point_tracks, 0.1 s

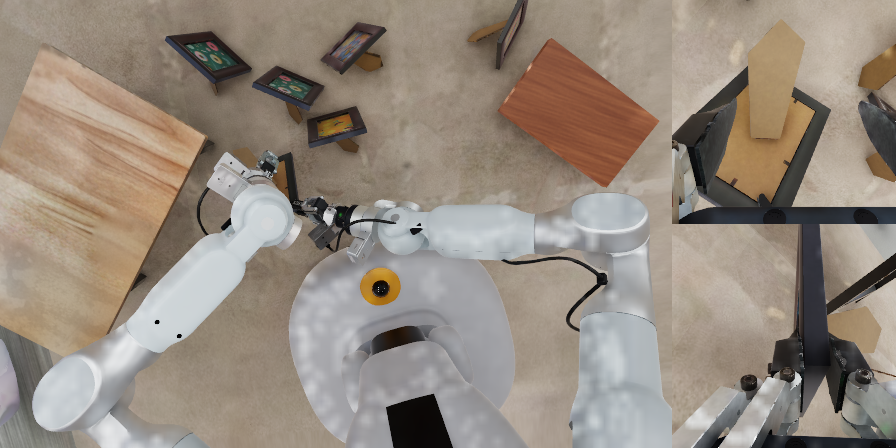R -115 -44 970, -85 -20 49, -32 -54 -78, 13. L -180 -120 888, -22 -36 91, 62 -77 -15, 77. Camera 1162, -1 21 -98
0: (330.5, 215.1, 0.912)
1: (291.3, 209.6, 0.984)
2: (285.6, 201.6, 0.957)
10: (256.8, 184.3, 0.779)
11: (267.4, 152.1, 0.881)
12: (241.7, 186.8, 0.896)

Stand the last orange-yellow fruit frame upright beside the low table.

0: (321.2, 215.9, 0.896)
1: (283.0, 214.1, 0.970)
2: (279.5, 207.9, 0.958)
10: (249.7, 187.2, 0.776)
11: (261.2, 154.5, 0.877)
12: (235.2, 189.5, 0.892)
